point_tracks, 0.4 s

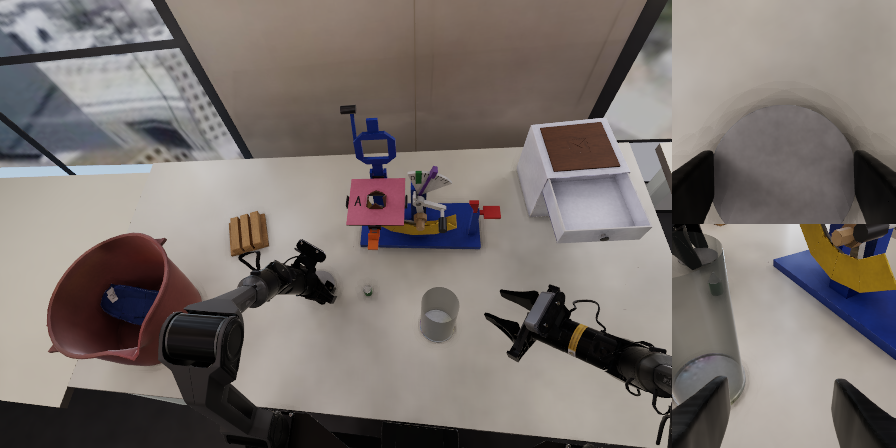R 326 165 757, -62 -24 75, 64 -71 30, 52. L -42 148 957, 39 16 90, 80 41 -43, 75. Camera 892, -18 -51 -84
0: (563.3, 334.0, 0.668)
1: (490.0, 320.6, 0.746)
2: (508.3, 292.7, 0.768)
10: (295.9, 281.5, 0.849)
11: (334.3, 292.0, 0.937)
12: (304.7, 273.9, 0.977)

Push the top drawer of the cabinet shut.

0: (583.7, 331.1, 0.659)
1: (520.7, 300.2, 0.757)
2: (527.7, 294.1, 0.761)
10: (296.2, 282.8, 0.851)
11: (327.9, 289.7, 0.948)
12: (311.0, 279.4, 0.971)
